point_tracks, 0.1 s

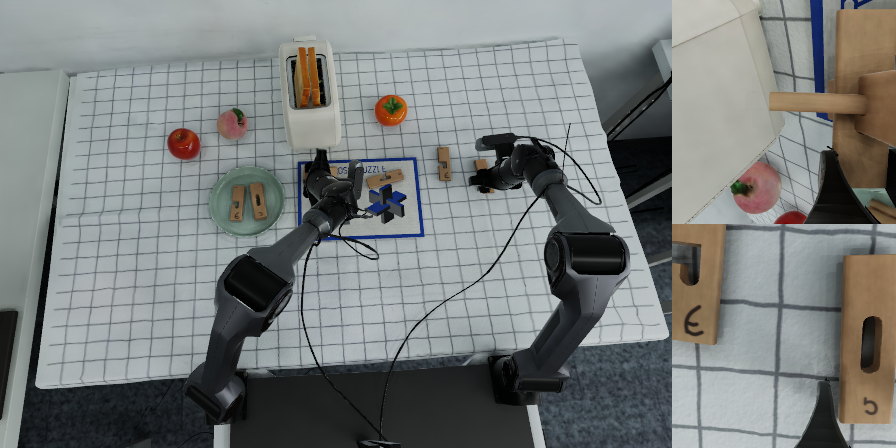R 373 -96 1028, 0 13 99, 99 -12 2, 45. L -63 -116 997, -35 -34 88, -10 94 32, 28. Camera 974, -1 -31 -95
0: (510.4, 171.7, 0.909)
1: (476.8, 185.8, 1.027)
2: (503.4, 182.5, 1.028)
10: (326.0, 187.7, 0.892)
11: (308.5, 184.4, 1.005)
12: (310.2, 164.2, 0.989)

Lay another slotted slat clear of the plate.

0: (508.1, 174.4, 0.917)
1: (474.9, 188.1, 1.035)
2: (501.5, 184.8, 1.036)
10: (326.0, 187.7, 0.892)
11: (309.0, 178.5, 1.000)
12: (309.7, 170.2, 0.994)
